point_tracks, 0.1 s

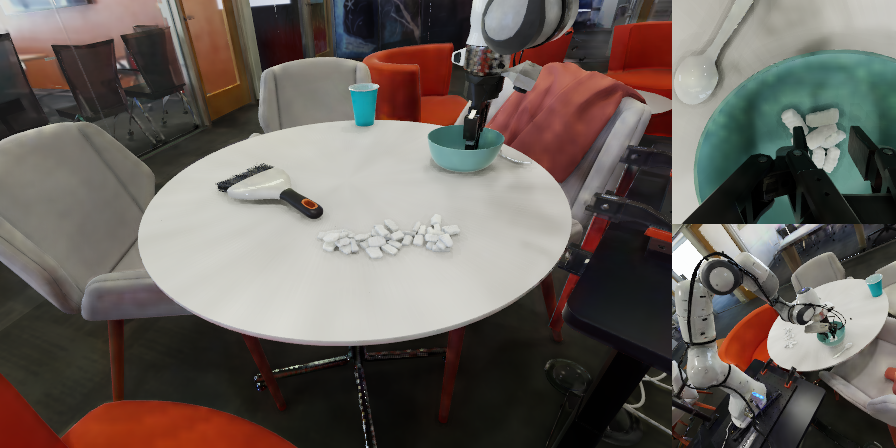R 319 -181 821, 6 82 56, -52 51 -69, 37. Camera 371, -7 -83 -55
0: (480.7, 93.8, 0.753)
1: (475.0, 142.4, 0.840)
2: (468.9, 151.1, 0.801)

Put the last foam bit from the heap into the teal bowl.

0: (482.3, 69.0, 0.695)
1: (478.0, 124.7, 0.778)
2: (468.2, 132.3, 0.743)
